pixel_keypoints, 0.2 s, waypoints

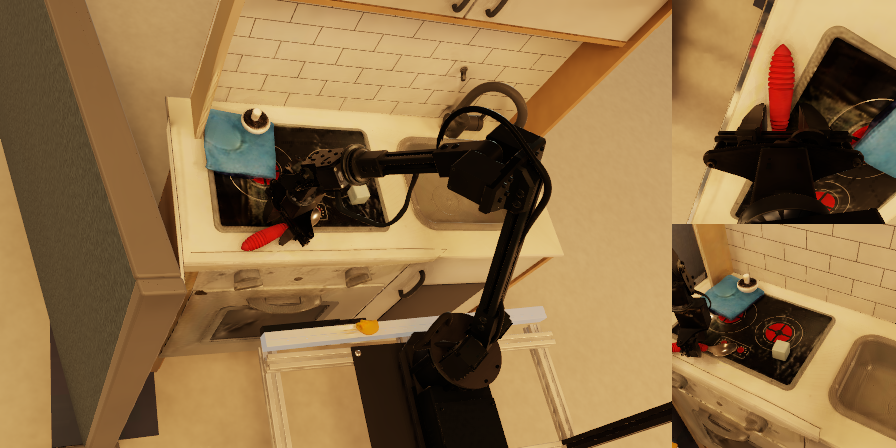R -81 3 995, -36 46 81, -56 -80 20, 34. Camera 916, 36 -47 -80

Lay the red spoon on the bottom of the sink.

R471446503448516506440500500
